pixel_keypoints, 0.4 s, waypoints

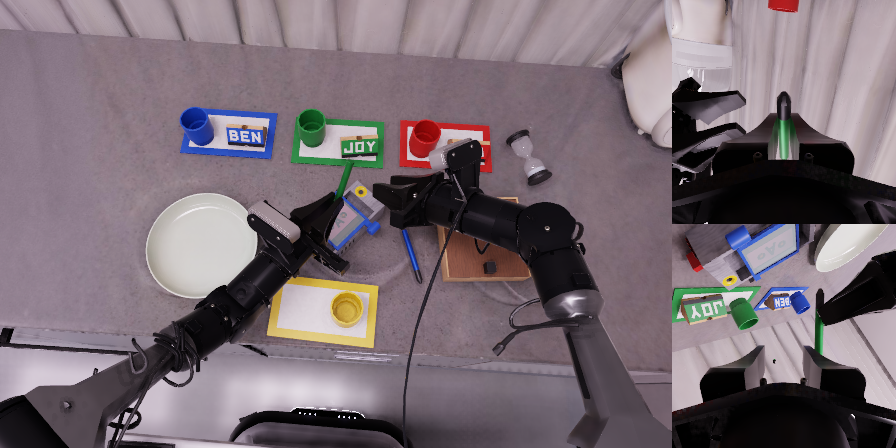R 79 -53 634, -73 -30 61, -68 33 -65, 36. L -5 -31 650, 64 -70 31, -77 -55 33, 9. Camera 762, 1 -35 -94

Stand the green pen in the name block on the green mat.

R623482475553440467533458461 L443556500492465498501476503
